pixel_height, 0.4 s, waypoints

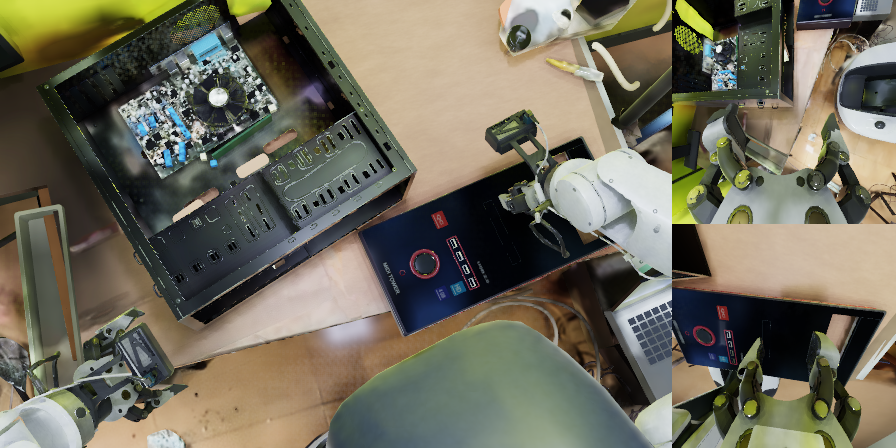R 285 1246 306, -22 95 23, 86 8 50, 62. L -231 1092 57, 49 68 54, 54 25 -80, 103. Camera 1330, 0 98 20, 100 0 0

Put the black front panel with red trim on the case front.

R597156080463511472501 L159350239500502502499
